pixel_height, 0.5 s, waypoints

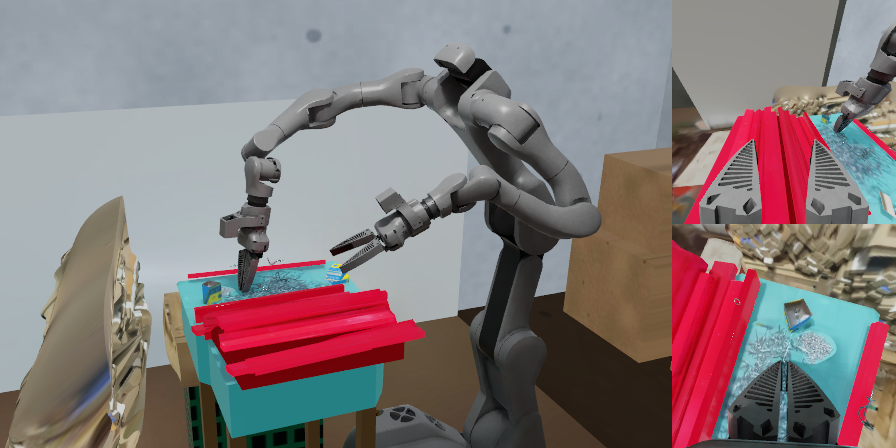R -257 834 1770, -17 98 -12, -56 0 83, 8. L 10 669 1578, -87 46 -19, -21 1 98, 99. Camera 865, 0 34 94, 100 0 0

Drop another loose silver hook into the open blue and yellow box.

R242272078499500501492 L340259197500500500501
